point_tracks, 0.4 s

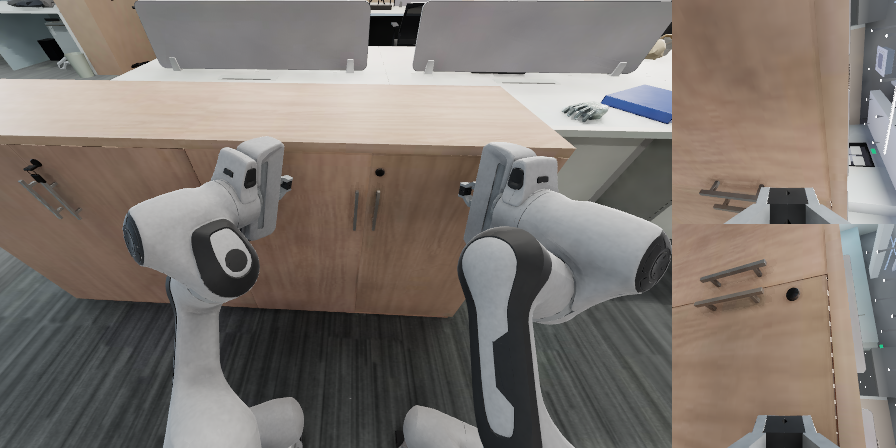R 267 -69 522, -28 -40 87, -2 -91 -42, 0. L -105 -85 534, 53 -37 76, 22 -81 -55, 0. Camera 1168, 0 -70 -71
0: (518.7, 211.1, 0.417)
1: (464.6, 195.1, 0.526)
2: (466.5, 185.7, 0.518)
10: (239.2, 200.9, 0.442)
11: (286.7, 179.4, 0.528)
12: (285.6, 188.0, 0.539)

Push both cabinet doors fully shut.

0: (520.9, 221.6, 0.416)
1: (465.2, 204.4, 0.525)
2: (466.7, 195.1, 0.517)
10: (238.8, 213.4, 0.441)
11: (286.9, 191.4, 0.528)
12: (285.7, 199.8, 0.538)
